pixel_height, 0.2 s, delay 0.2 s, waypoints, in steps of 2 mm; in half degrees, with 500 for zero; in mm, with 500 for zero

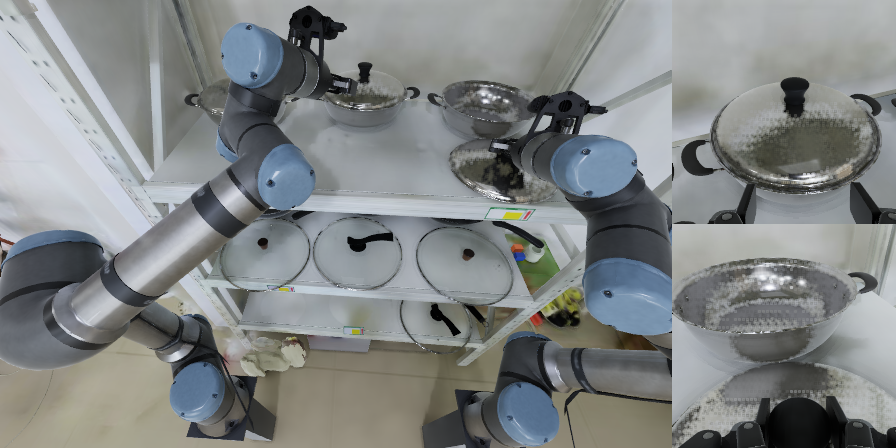R 404 352 552, 24 45 86, 96 0 -27, 42. L 0 263 659, 38 45 81, 90 0 -43, 67. Camera 1239, 0 75 66, 100 0 0

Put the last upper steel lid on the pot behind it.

R516147447500500499459 L336087488500499501500
